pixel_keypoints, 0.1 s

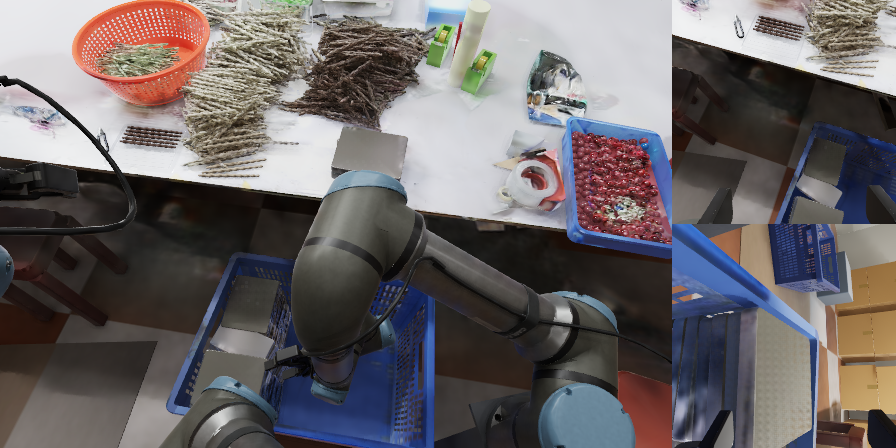R -158 376 1044, -90 40 18, -39 -53 -75, 87. L -380 -36 517, -11 4 99, 98 -15 11, 88. Camera 844, 0 -52 -85

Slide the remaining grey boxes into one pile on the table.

R480695499449728502427710496
